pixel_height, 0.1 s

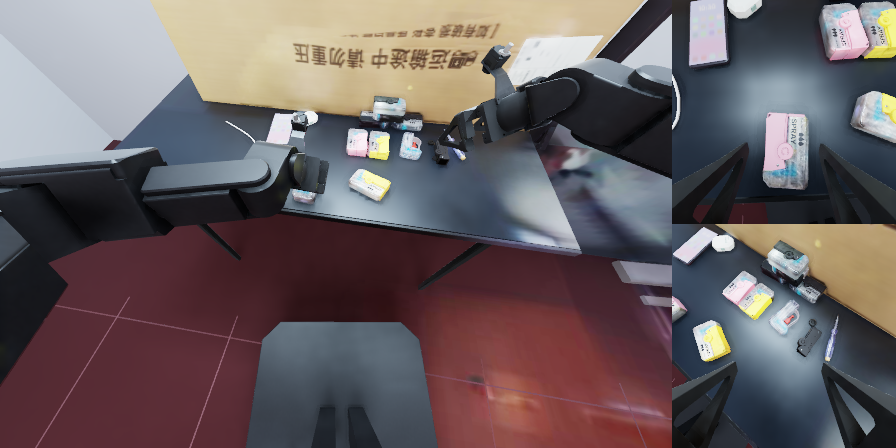R 267 287 389, -30 79 54, 88 1 48, 99. L -71 377 347, 13 81 58, 98 0 -22, 79. Base. Camera 426, 1 87 50, 100 -1 0

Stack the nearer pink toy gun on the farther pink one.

R462132139500500500501 L307181039499502500501
